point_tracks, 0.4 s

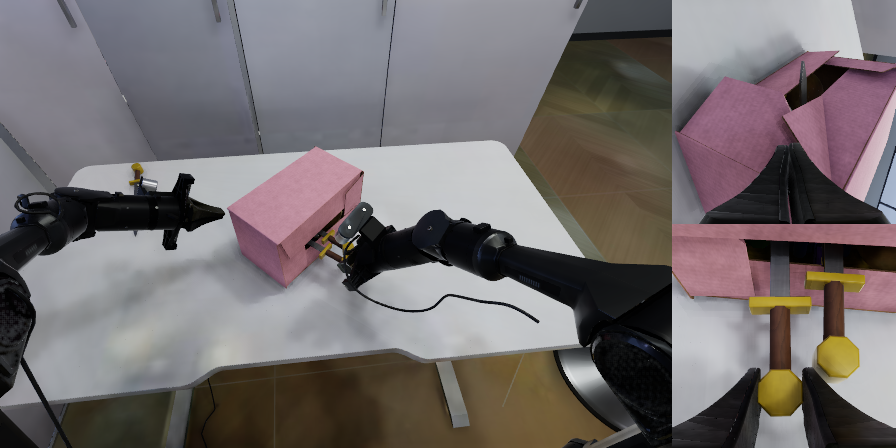R 22 70 646, -53 22 82, 57 -62 54, 22. L -230 -21 658, 67 -2 74, 39 -84 -37, 0. Camera 607, 0 -65 -76
0: (390.4, 251.5, 0.547)
1: (341.8, 269.4, 0.634)
2: (354.1, 254.1, 0.657)
10: (146.8, 212.5, 0.569)
11: (216.1, 208.4, 0.655)
12: (213.4, 217.4, 0.662)

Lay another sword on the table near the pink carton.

0: (399.4, 262.7, 0.529)
1: (352.3, 272.9, 0.624)
2: (358.9, 265.7, 0.635)
10: (146.2, 212.2, 0.568)
11: (215.7, 208.0, 0.653)
12: (212.9, 217.0, 0.661)
